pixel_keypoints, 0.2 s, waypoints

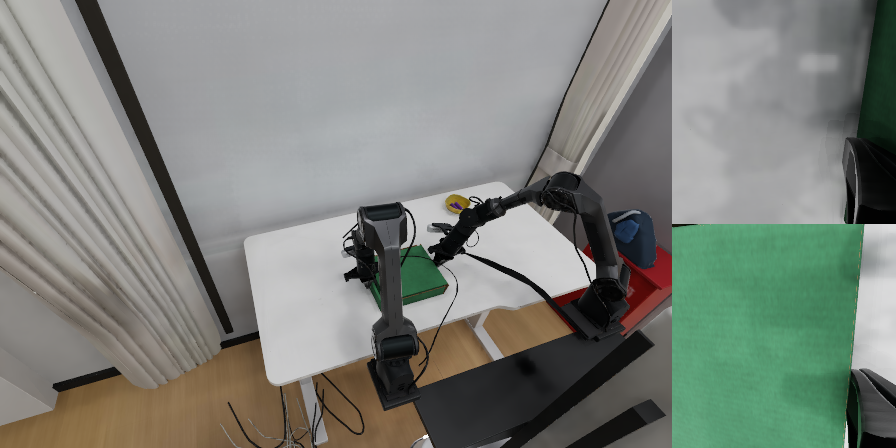R 347 136 1187, -33 71 62, 91 5 42, 0. L 104 200 1139, 11 72 68, 95 -27 14, 0. Camera 961, -1 -73 -69

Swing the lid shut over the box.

R614524497594560497598559497 L530554500535586501529589501
